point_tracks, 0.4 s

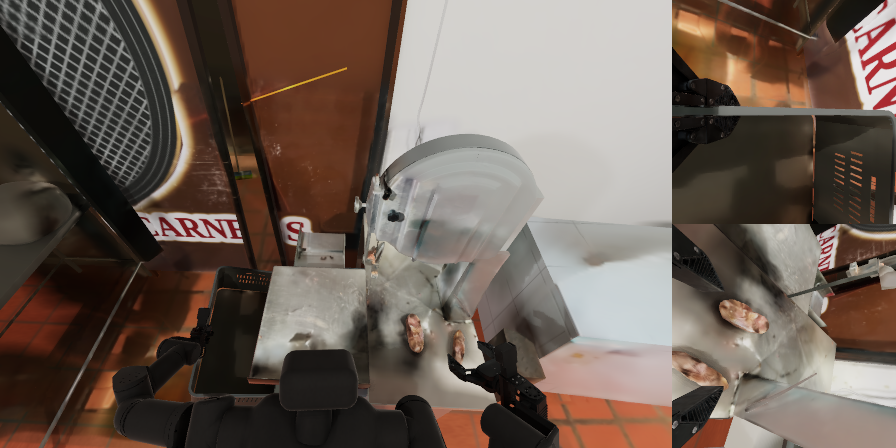R 393 386 908, -31 -17 94, 94 -24 26, 108. L -608 481 1342, -29 7 96, 95 16 27, 10. Camera 1602, 0 -67 -74
0: (491.7, 371.5, 0.796)
1: (443.8, 353.9, 0.891)
2: (477.2, 339.7, 0.925)
10: (201.3, 334.9, 1.228)
11: (208.9, 327.5, 1.346)
12: (201.9, 327.1, 1.338)

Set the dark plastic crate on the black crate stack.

10: (205.4, 338.6, 1.247)
11: (213.2, 331.7, 1.365)
12: (208.8, 331.5, 1.361)
